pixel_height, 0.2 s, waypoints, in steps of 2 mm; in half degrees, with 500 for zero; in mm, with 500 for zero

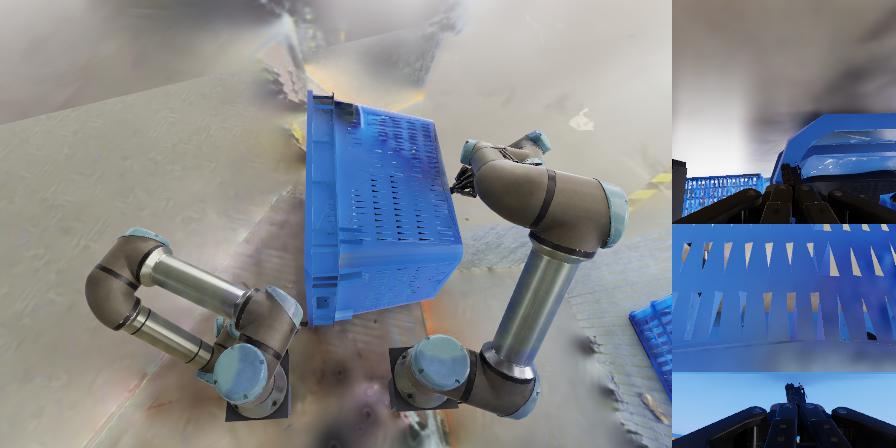R 386 1035 760, -67 74 -2, -3 1 100, 1. L -132 1394 405, 90 41 17, -16 -6 99, 1. Camera 1458, -1 85 52, 100 1 0

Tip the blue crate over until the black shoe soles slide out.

R449190215500499502499 L304324032500500500501
